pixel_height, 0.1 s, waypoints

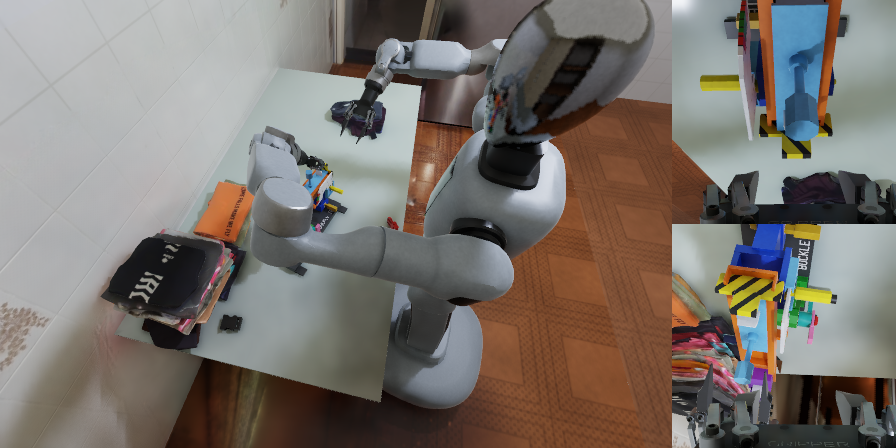R 46 708 845, -44 59 -68, 88 15 -45, 58. L -70 760 782, 33 73 60, -88 -1 48, 62. Camera 1041, 0 82 57, 100 0 0

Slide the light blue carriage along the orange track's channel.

R349138333500499500501 L315164276499500500483
